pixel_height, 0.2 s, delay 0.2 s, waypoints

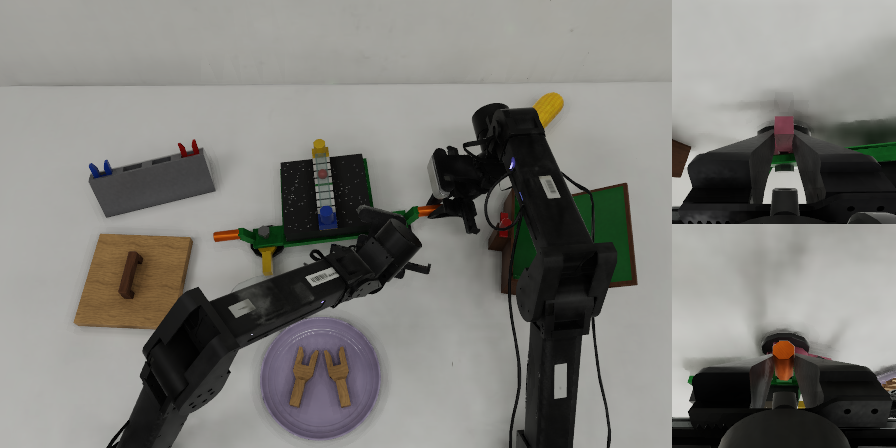R 159 817 459, -54 84 -6, 8 -2 -100, 18. L 75 858 400, 23 76 60, -95 5 29, 16. Camera 885, -2 88 47, 100 2 0

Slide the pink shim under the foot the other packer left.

R433210068499500499482 L387248027500501499522
